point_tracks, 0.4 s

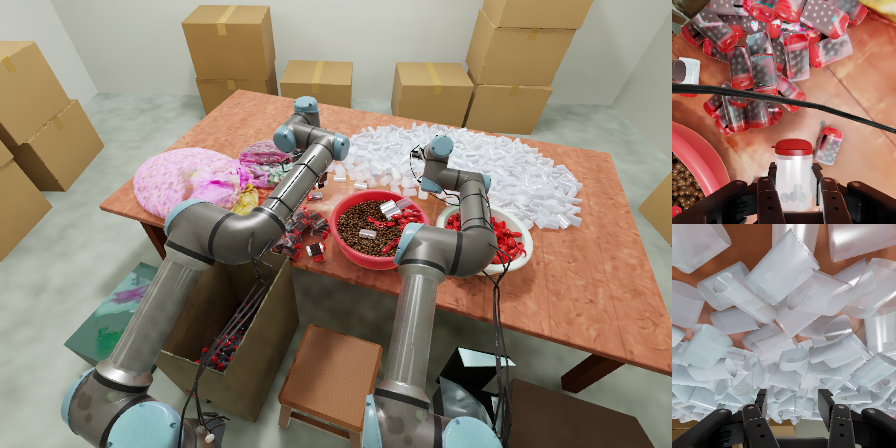R 381 -279 1428, 9 -7 99, -99 -9 8, 54. L -65 -156 1266, 9 68 73, -49 -61 63, 35. Camera 952, 0 -69 -73
0: (431.5, 154.1, 1.309)
1: (435.0, 158.7, 1.425)
2: (417.1, 157.4, 1.431)
10: (314.1, 155.8, 1.179)
11: (315.3, 178.5, 1.283)
12: (321.9, 186.2, 1.249)

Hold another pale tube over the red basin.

0: (431.4, 154.2, 1.309)
1: (435.0, 158.7, 1.425)
2: (417.0, 157.4, 1.431)
10: (312.3, 149.8, 1.160)
11: (315.3, 174.5, 1.259)
12: (320.2, 179.3, 1.237)
